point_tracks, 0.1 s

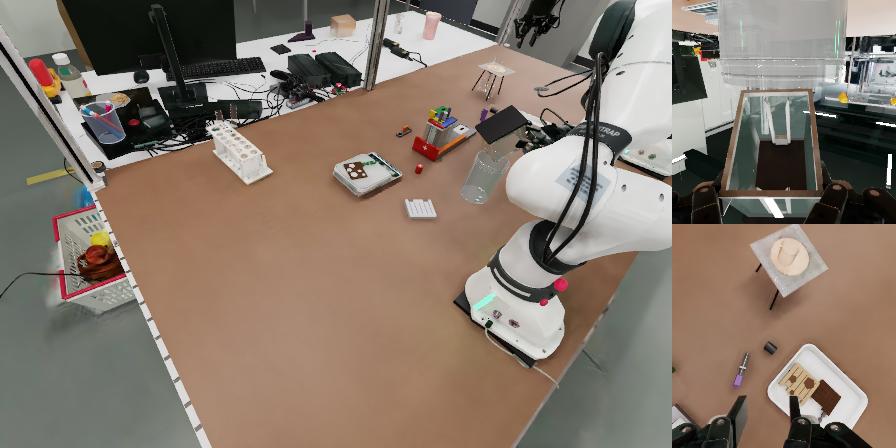R 688 -655 1134, 14 42 90, 99 -9 -12, 39. L 494 -246 875, -97 3 -26, 19 77 -60, 67. Camera 672, 8 -66 -75
0: (540.5, 9.0, 1.026)
1: (517.2, 44.5, 1.138)
2: (534.5, 41.9, 1.131)
10: (546.8, 137.7, 0.906)
11: (521.3, 145.7, 0.849)
12: (504.8, 126.8, 0.901)

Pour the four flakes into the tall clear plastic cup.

0: (540.4, 8.9, 1.027)
1: (517.1, 44.5, 1.138)
2: (534.5, 41.9, 1.131)
10: (545.9, 140.1, 0.909)
11: (517.7, 142.4, 0.860)
12: (508.3, 132.5, 0.890)
